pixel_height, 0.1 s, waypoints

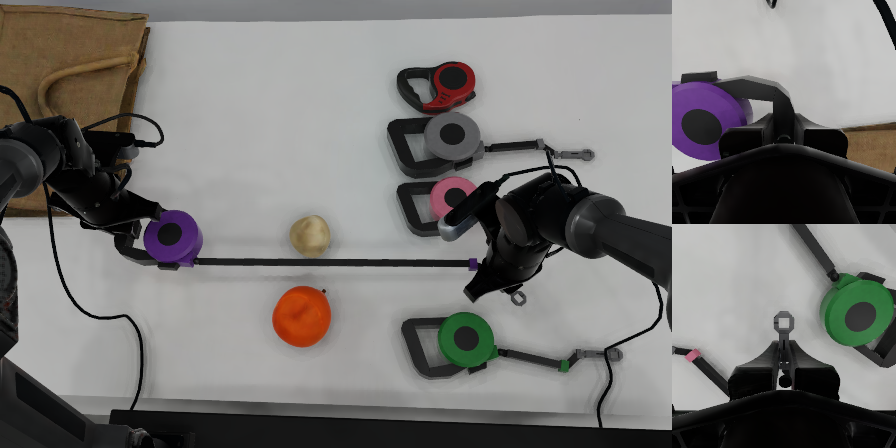R 167 794 243, 1 100 -4, -80 -1 -59, 9. L -351 759 320, -1 100 -2, -99 -1 14, 19. Camera 864, -7 92 38, 100 7 0

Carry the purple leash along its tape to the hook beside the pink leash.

R518267092503488501491 L162224125500502499481
